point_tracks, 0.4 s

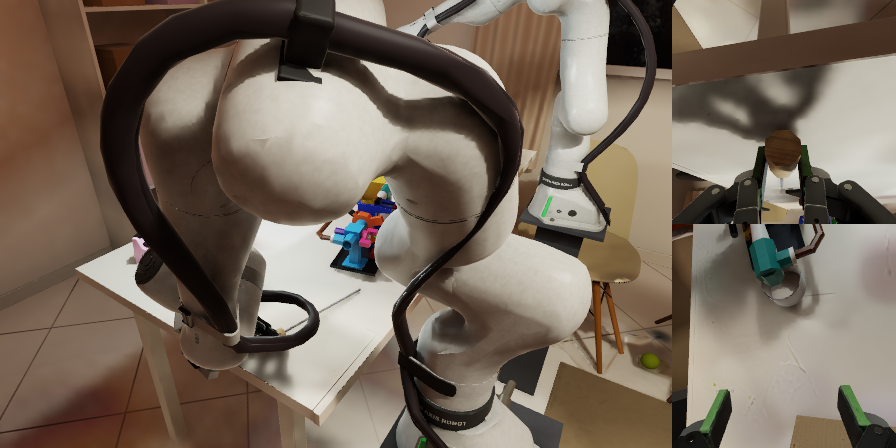R 198 -277 1421, -3 100 -6, -80 1 60, 86. L -128 227 867, 40 51 76, -74 -31 60, 25. Camera 642, -1 -88 -48
0: (396.5, 105.0, 1.428)
1: (410.2, 138.3, 1.389)
2: (382.0, 142.5, 1.452)
10: (239.0, 315.7, 0.775)
11: (265.9, 331.1, 0.880)
12: (280.2, 341.5, 0.853)

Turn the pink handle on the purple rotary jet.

0: (396.6, 105.0, 1.428)
1: (410.2, 138.3, 1.389)
2: (382.0, 142.5, 1.452)
10: (239.1, 320.2, 0.784)
11: (269.7, 338.1, 0.880)
12: (276.1, 342.7, 0.868)
